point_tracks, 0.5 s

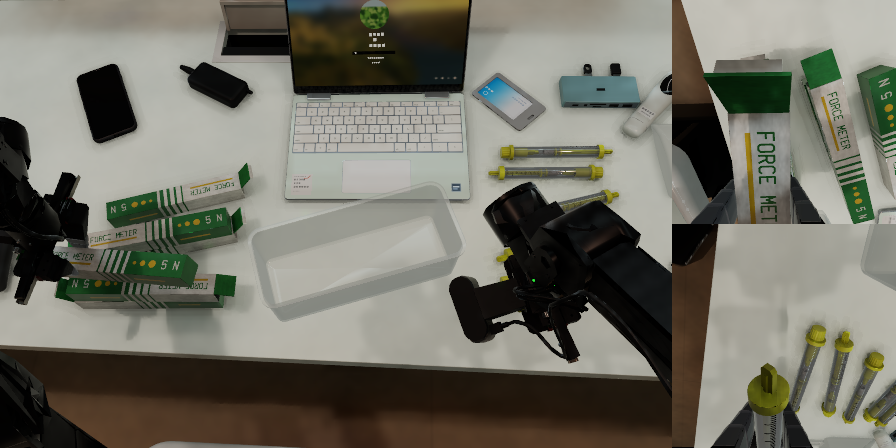R 254 95 759, 18 30 94, -25 -91 34, 18. L -345 47 795, 8 46 89, 17 -88 44, 32. Camera 850, -7 -45 -89
0: (550.6, 278.5, 0.646)
1: (541.5, 313.0, 0.752)
2: (530.5, 284.8, 0.765)
10: (28.1, 217.4, 0.689)
11: (83.3, 242.1, 0.807)
12: (69.2, 277.3, 0.784)

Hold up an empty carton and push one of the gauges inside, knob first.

0: (577.4, 270.1, 0.582)
1: (557.9, 293.8, 0.695)
2: (549.4, 265.9, 0.702)
10: (27.7, 217.3, 0.687)
11: (90.7, 248.5, 0.800)
12: (60.8, 271.3, 0.787)
